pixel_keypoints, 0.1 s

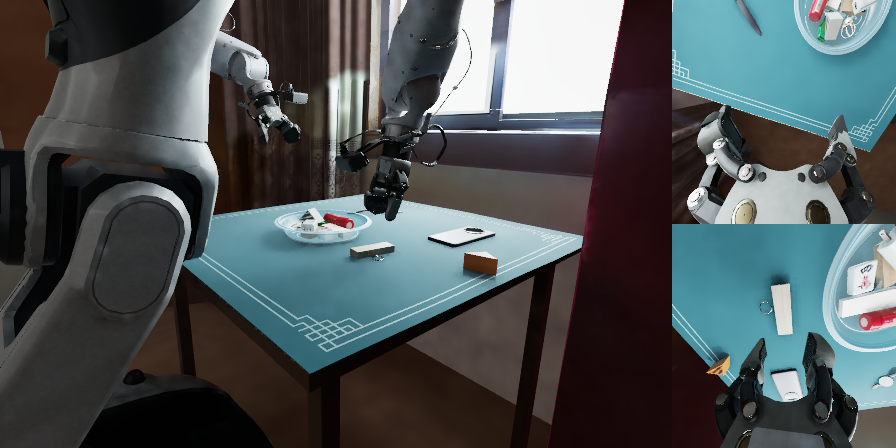R 95 -21 778, -20 97 17, -40 -24 89, 53. L -157 -233 1112, 40 92 -3, -53 21 -82, 120. Camera 259, 0 -97 -25

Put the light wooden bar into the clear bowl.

R557403503556496498535484503 L430325500429382497462379503
